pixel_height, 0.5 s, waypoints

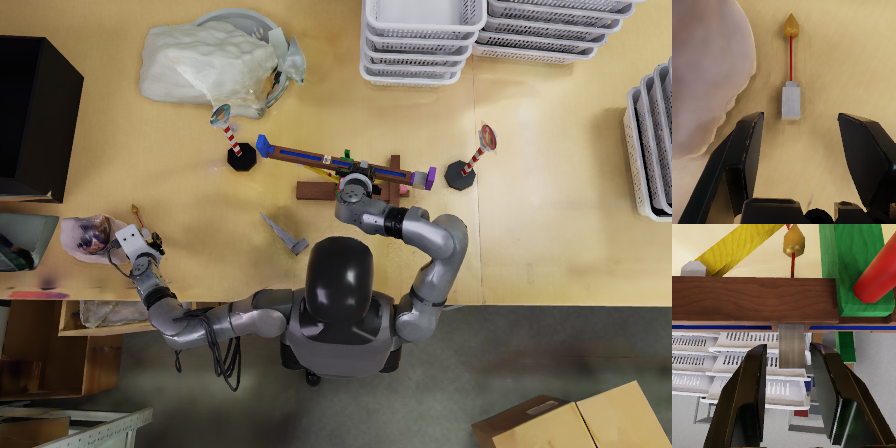R 60 1075 364, 20 70 69, -97 6 22, 25. L -475 1286 244, -30 71 63, 88 -4 47, 45. Camera 1340, 0 98 22, 100 0 0

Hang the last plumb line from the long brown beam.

R364166265500500500501 L147237019501501502493
